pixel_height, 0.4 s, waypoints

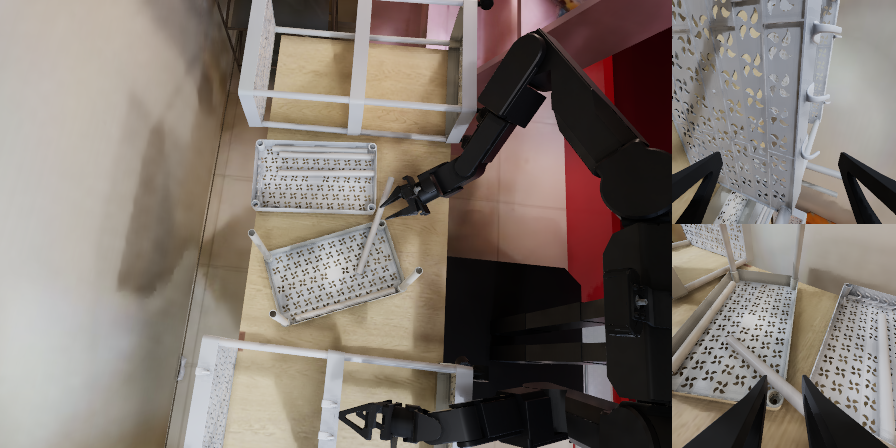R 131 1176 350, -83 45 -34, -41 -6 91, 29. L 40 1095 -115, -92 38 10, -38 -92 3, 99. Camera 1285, 0 97 26, 100 0 0

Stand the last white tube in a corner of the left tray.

R387205126535483467502 L353414191500500500501
